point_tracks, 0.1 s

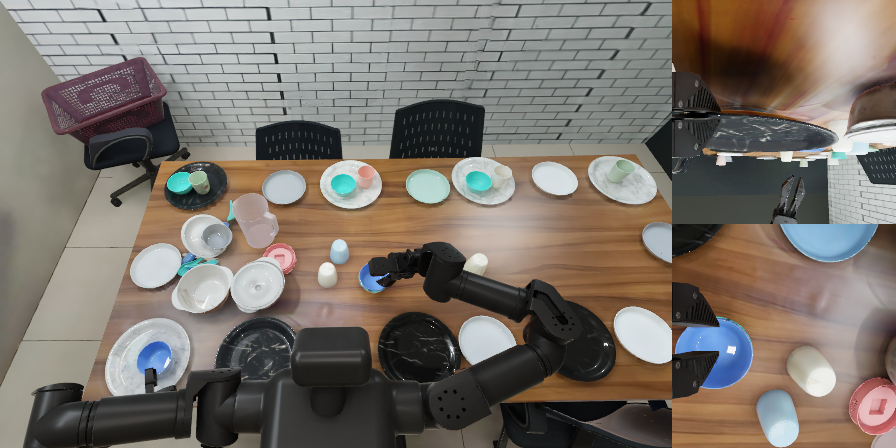R 148 174 1194, -31 36 88, -14 -93 33, 24. L -353 480 1092, 89 -19 42, 23 -61 -75, 5. Camera 1273, -1 -55 -84
0: (397.1, 267.4, 1.088)
1: (381.8, 282.8, 1.186)
2: (379.5, 269.9, 1.201)
10: (177.7, 397.2, 1.041)
11: (219.9, 380.6, 1.083)
12: (220.0, 382.9, 1.102)

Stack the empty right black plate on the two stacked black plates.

0: (406.5, 266.8, 1.101)
1: (390.6, 280.0, 1.203)
2: (389.2, 267.0, 1.216)
10: (177.7, 397.2, 1.041)
11: (219.9, 380.9, 1.085)
12: (220.0, 382.8, 1.100)
